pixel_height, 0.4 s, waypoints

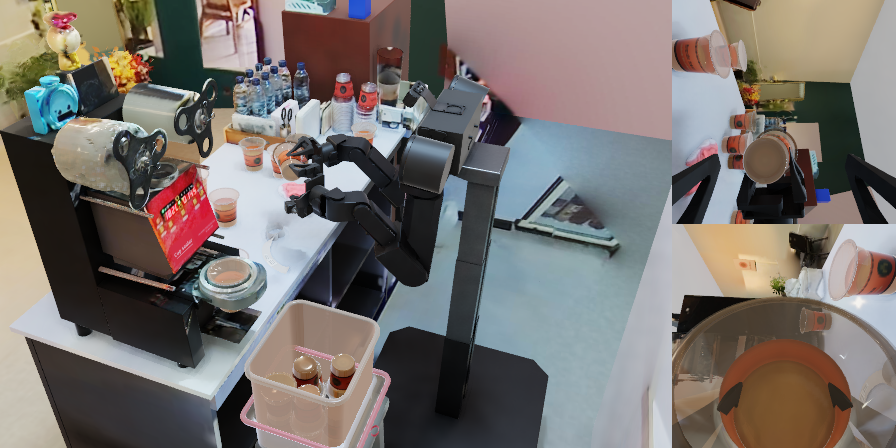R -132 916 1650, -87 7 -49, 3 100 9, 64. L -117 893 1508, -70 -1 71, 2 -100 0, 97. Camera 1118, 0 56 83, 100 0 0

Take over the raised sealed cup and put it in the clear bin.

R290166210494496502459 L294181216501502498501
